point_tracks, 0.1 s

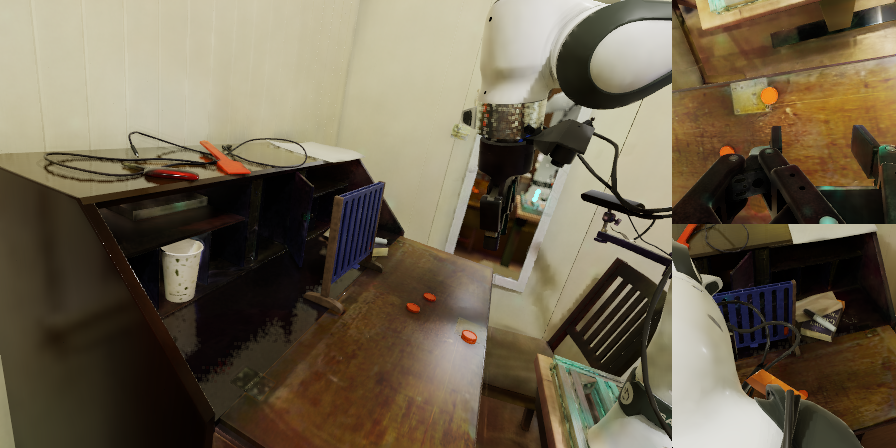R 267 18 595, 10 88 46, -58 42 -69, 53. Camera 430, 16 -93 -33
0: (504.3, 165.9, 0.540)
1: (501.8, 225.6, 0.620)
2: (490.0, 245.2, 0.569)

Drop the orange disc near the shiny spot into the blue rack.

0: (492.0, 175.2, 0.578)
1: (494.6, 226.5, 0.662)
2: (473.0, 244.8, 0.626)
